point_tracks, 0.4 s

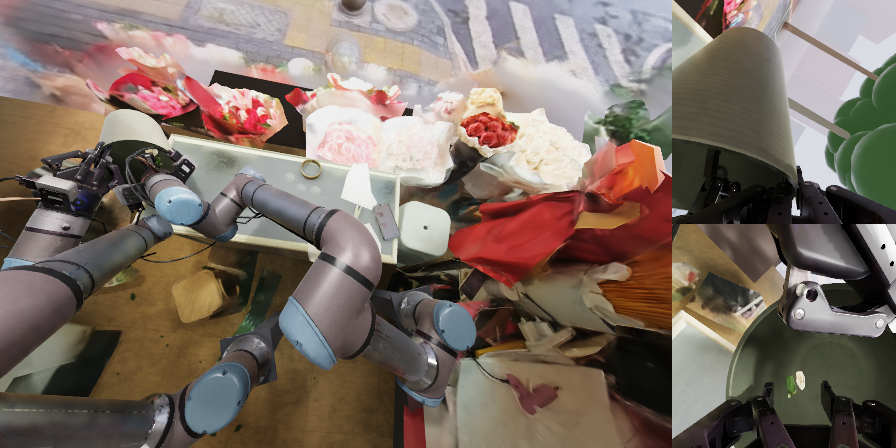R -556 -160 596, -73 -41 55, 6 -83 -55, 52. L -570 -186 485, 17 -95 26, -38 -30 -87, 6. Camera 773, 11 -26 -96
0: (160.7, 182.7, 0.530)
1: (156.3, 182.2, 0.616)
2: (145.4, 158.6, 0.576)
10: (78.1, 192.7, 0.454)
11: (95.3, 144.5, 0.474)
12: (110.2, 151.3, 0.496)

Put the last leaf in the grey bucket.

0: (163.1, 185.9, 0.514)
1: (158.8, 185.1, 0.600)
2: (147.9, 161.0, 0.561)
10: (78.1, 192.7, 0.454)
11: (97.0, 145.3, 0.476)
12: (108.6, 150.6, 0.494)
